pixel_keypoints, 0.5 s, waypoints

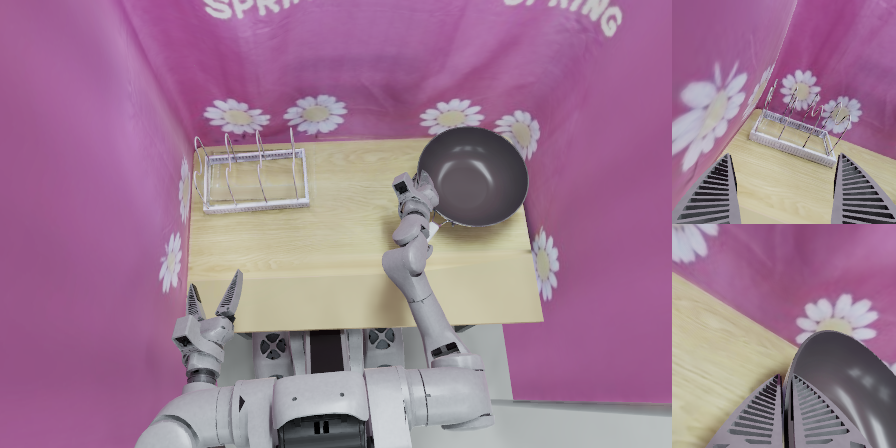R 248 -140 1347, 21 -54 81, 81 -38 -46, 10. L -292 140 1123, -6 -74 67, 93 -29 -24, 119. Camera 1327, -1 -35 -94

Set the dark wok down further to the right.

R581468534582441530588436534
